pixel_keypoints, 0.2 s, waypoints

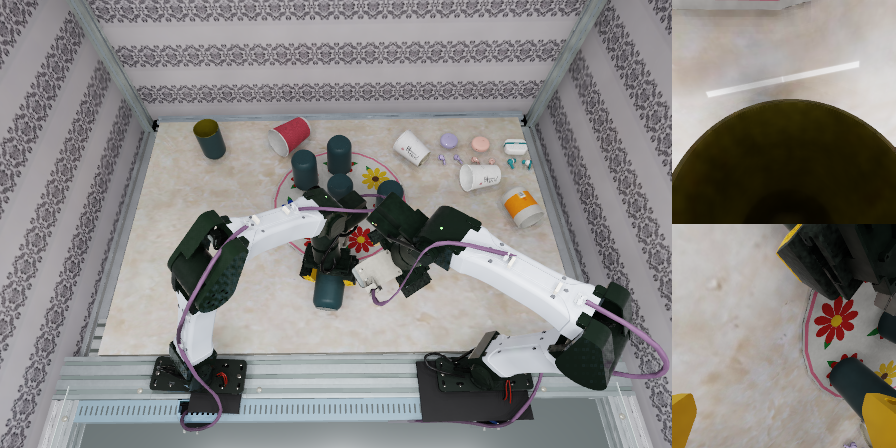R 114 78 847, -17 24 96, -52 -85 12, 87. L -11 127 954, 9 67 74, 98 9 -20, 68. Camera 955, -1 -50 -87

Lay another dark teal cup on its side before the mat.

R572580484579624483538564490 L496557530511614521477608509
